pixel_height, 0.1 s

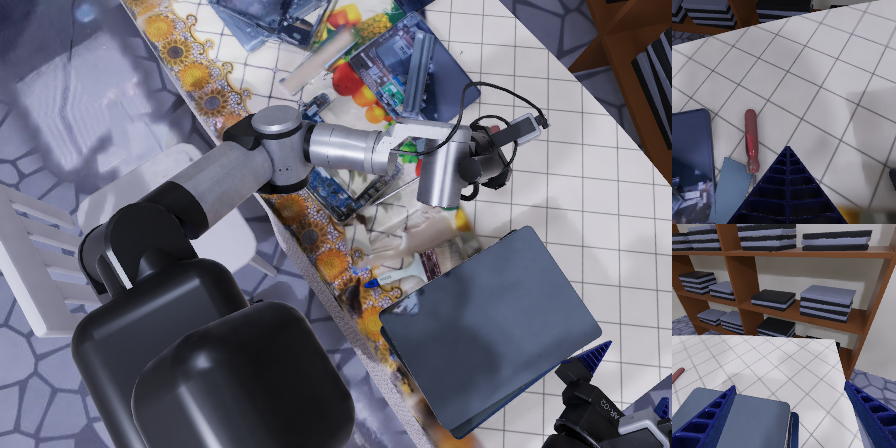R 427 705 -65, 71 26 65, 67 1 -74, 103. L 322 881 330, 61 72 33, 42 6 -90, 0. Camera 1012, 0 98 21, 100 0 0

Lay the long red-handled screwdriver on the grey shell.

R635374307 L497153123499498499537
